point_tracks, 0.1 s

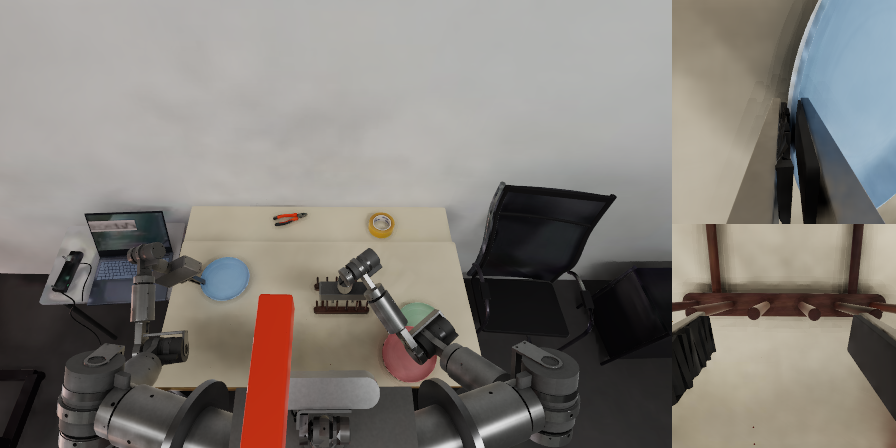R 24 276 1436, -2 41 91, 100 0 2, 66. L -533 229 1560, 47 41 78, 86 -40 -31, 3. Camera 1478, 2 -56 -83
0: (343.9, 291.5, 1.326)
1: (330.7, 299.7, 1.435)
2: (354.4, 299.7, 1.437)
10: (177.6, 272.4, 1.466)
11: (203.6, 280.9, 1.556)
12: (199.1, 283.0, 1.563)

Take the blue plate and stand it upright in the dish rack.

0: (343.9, 291.5, 1.326)
1: (330.7, 299.7, 1.435)
2: (354.3, 299.7, 1.437)
10: (176.9, 271.3, 1.459)
11: (202.7, 280.1, 1.550)
12: (198.9, 281.8, 1.556)
